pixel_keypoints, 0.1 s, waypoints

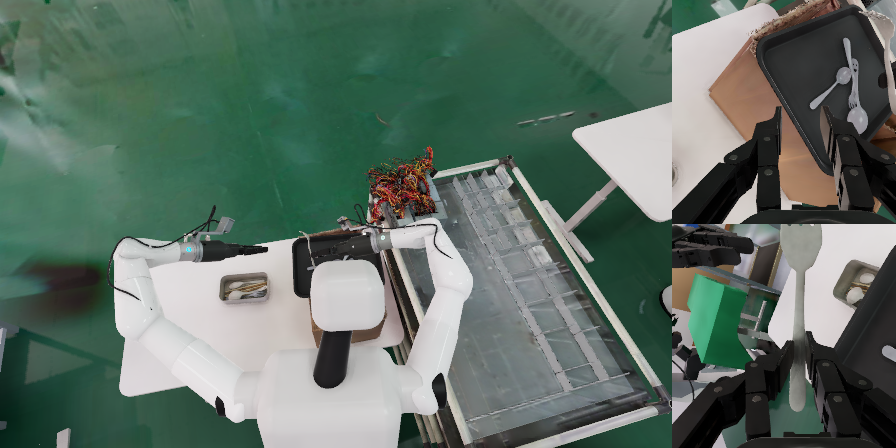R -82 112 1287, -92 20 34, 36 5 93, 10. L -263 89 1283, 71 2 71, 70 8 -70, 29. Camera 1581, -2 -52 -85

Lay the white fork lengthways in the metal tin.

R506539501473547501476547494 L399539499436538492427535500
